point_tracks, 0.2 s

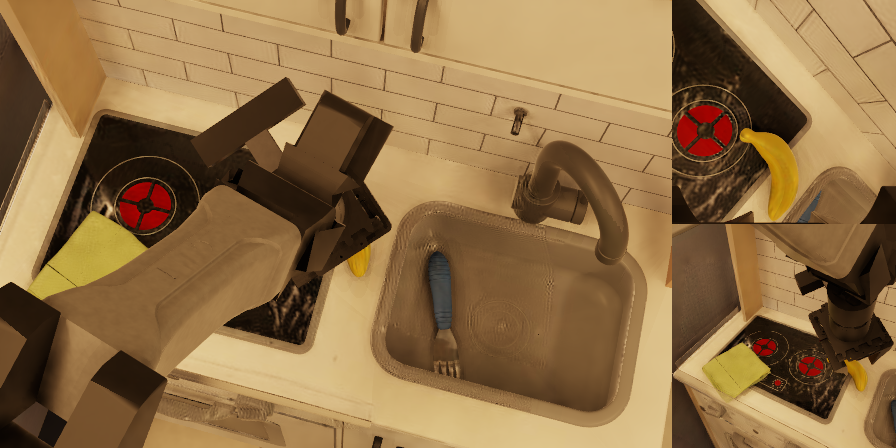R 9 17 900, 7 -10 99, 84 -54 -11, 46. Camera 915, 0 -36 -93
0: (337.0, 260.9, 0.781)
1: (315.2, 262.1, 0.904)
2: (376.1, 223.1, 0.896)

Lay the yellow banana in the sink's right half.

0: (336.5, 260.1, 0.785)
1: (316.1, 262.1, 0.908)
2: (376.8, 224.0, 0.900)
